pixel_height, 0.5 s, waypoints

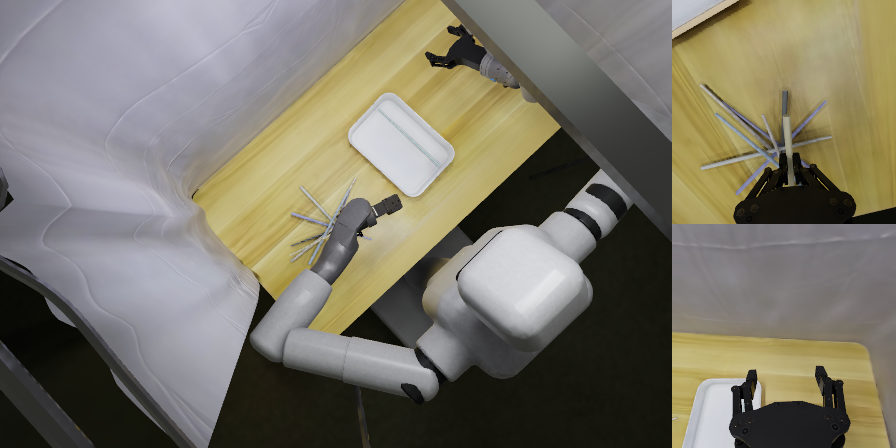R 249 1125 470, -61 58 54, 65 -2 76, 72. L 48 1369 56, 0 100 0, 45 0 -89, 7. Camera 1457, 0 100 4, 100 0 0

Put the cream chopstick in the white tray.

R441043332500500500500 L384192090523560504493
